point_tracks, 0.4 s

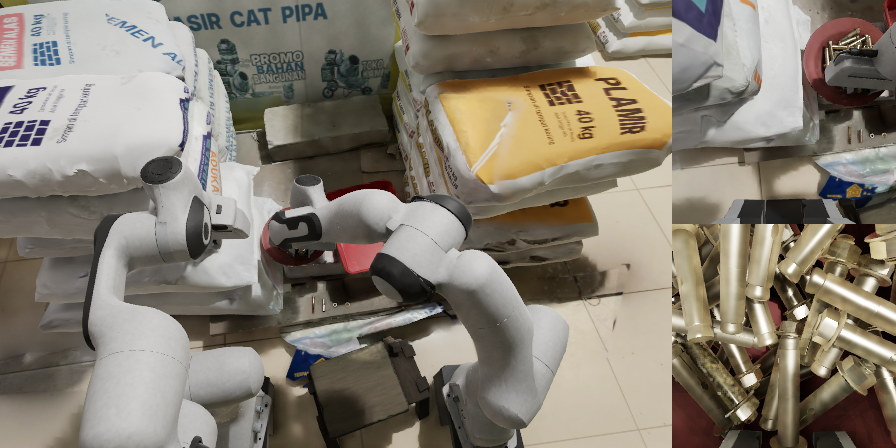R -106 90 1277, -12 73 68, 99 9 8, 24. L -286 36 942, 2 45 89, 100 -2 -1, 17. Camera 1302, -2 -50 -87
0: (304.1, 225.0, 1.196)
1: (294.4, 252.7, 1.275)
2: (308.7, 253.8, 1.279)
10: (192.8, 215.0, 0.835)
11: (218.2, 239.8, 0.942)
12: (201.8, 240.1, 0.942)

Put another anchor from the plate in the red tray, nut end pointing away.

0: (304.6, 225.3, 1.196)
1: (296.8, 253.1, 1.276)
2: (306.9, 253.9, 1.279)
10: (192.8, 215.0, 0.835)
11: (218.3, 239.7, 0.942)
12: (201.6, 240.1, 0.942)
